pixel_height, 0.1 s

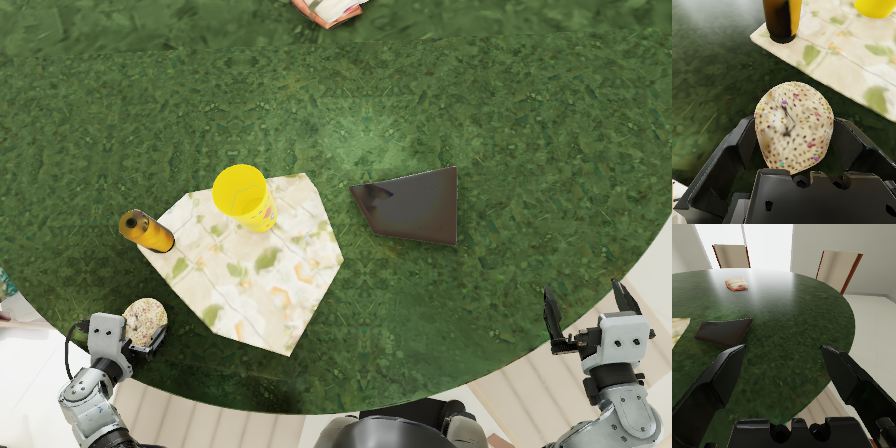R 255 707 115, -8 26 96, 100 2 8, 82. L -431 852 92, 15 68 72, 98 -1 -19, 71. Camera 866, -11 95 30, 99 11 0

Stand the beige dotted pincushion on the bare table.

R583290160500500500500 L145325015500500500479
